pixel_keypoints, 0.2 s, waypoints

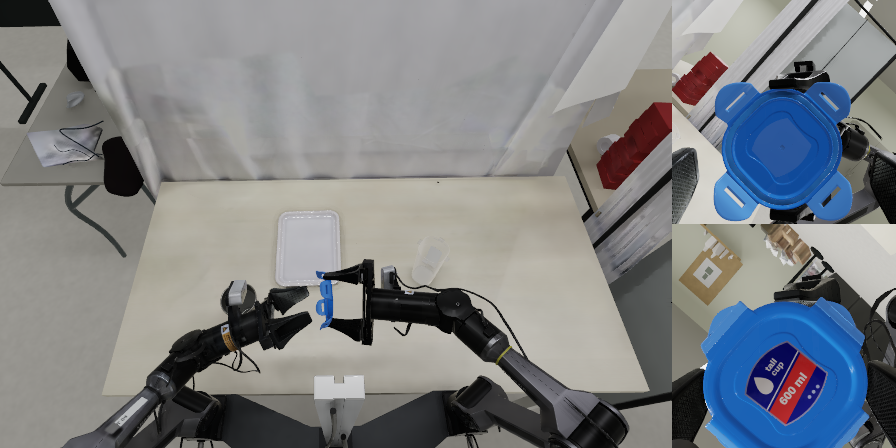R -8 143 740, -98 -5 21, 0 97 23, 87. L -64 153 738, 92 -39 1, 12 26 -96, 99. Camera 1066, -2 -52 -85

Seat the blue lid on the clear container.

R559621500496577502496647498 L407660499467648496465602504
